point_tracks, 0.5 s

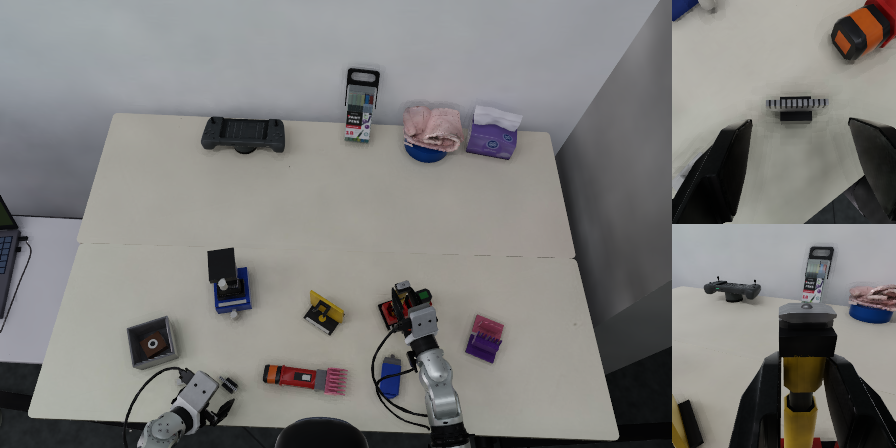R 130 134 1014, -32 -83 45, 95 -28 16, 22. L -233 334 1006, 41 -16 90, 80 53 -28, 60. Camera 1099, 1 -47 -88
0: (425.4, 347.7, 0.960)
1: (391.5, 294.2, 1.011)
2: (410.9, 287.9, 1.017)
10: (176.0, 423.8, 0.898)
11: (233.2, 405.4, 0.995)
12: (203.5, 380.5, 1.017)

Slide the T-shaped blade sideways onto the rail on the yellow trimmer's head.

0: (425.4, 347.7, 0.959)
1: (396.6, 292.6, 1.012)
2: (405.9, 289.6, 1.015)
10: (181.1, 419.8, 0.910)
11: (236.9, 402.4, 1.007)
12: (207.1, 377.7, 1.029)
